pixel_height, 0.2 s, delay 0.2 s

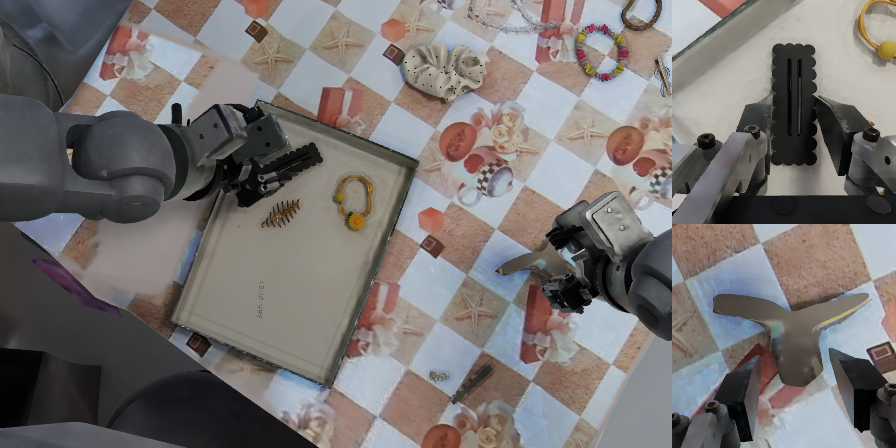R 265 1066 149, -13 98 16, 79 0 62, 48. L -61 1081 284, 47 85 24, 45 0 -89, 28. Camera 1107, 0 98 19, 100 0 0

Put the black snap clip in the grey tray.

R560272038500500500470 L286166023500500500512
